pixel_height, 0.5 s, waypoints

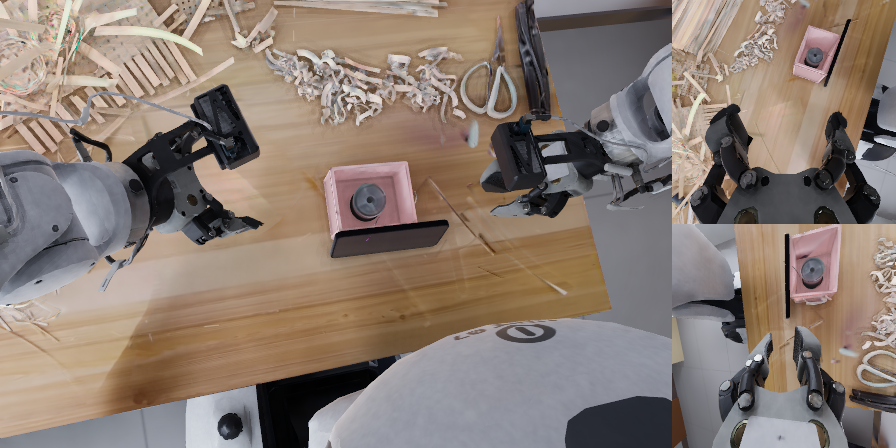R 313 698 147, -55 78 -29, -13 27 95, 29. L -9 664 155, 62 70 35, 48 0 -88, 104. Camera 844, 16 97 16, 99 -16 0

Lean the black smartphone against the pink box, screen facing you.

R495198147500500500501 L230178181500500500501
